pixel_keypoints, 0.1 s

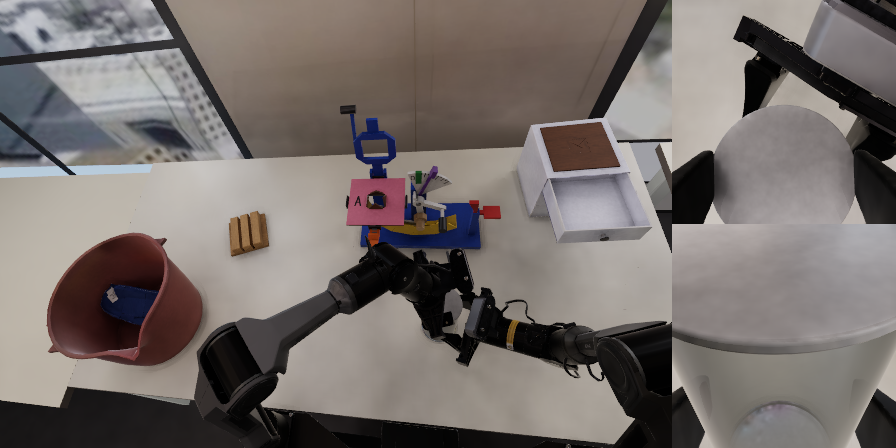R 227 197 806, -74 -9 66, 45 -80 40, 71. L 208 152 737, 57 39 72, 9 84 -53, 75. Camera 892, -18 -51 -84

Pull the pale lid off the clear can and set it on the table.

R662660500600653510608622489 L581591502609637518603598488
